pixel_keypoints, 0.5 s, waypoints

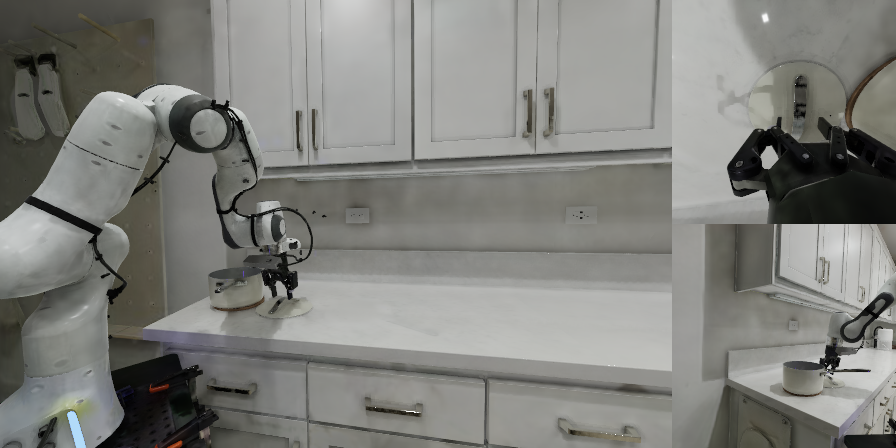R -194 260 1002, 10 98 20, -89 -1 46, 64. Camera 356, -2 -100 -5

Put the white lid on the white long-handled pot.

R444567505457616509442611505
